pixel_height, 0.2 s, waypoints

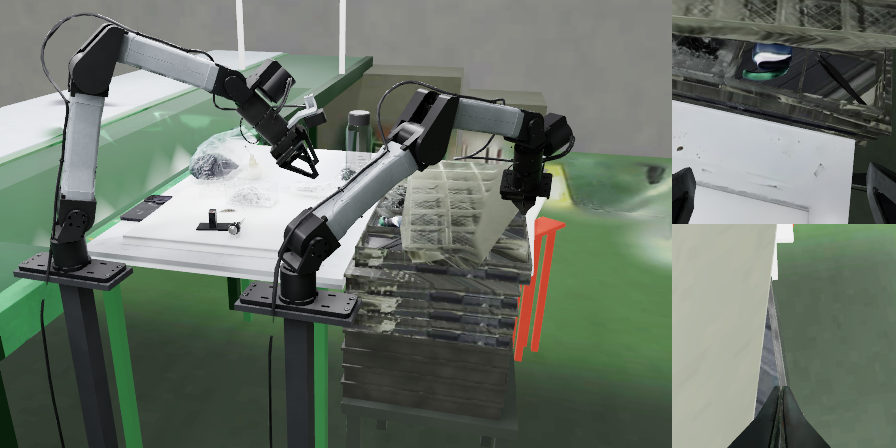R 423 483 1290, 18 87 46, 94 -1 -35, 2. L -47 371 1245, 71 71 1, 2 0 -100, 98. Camera 552, 0 37 93, 100 -1 0

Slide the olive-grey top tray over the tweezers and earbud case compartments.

R507212059493499504500 L312165182500500500501
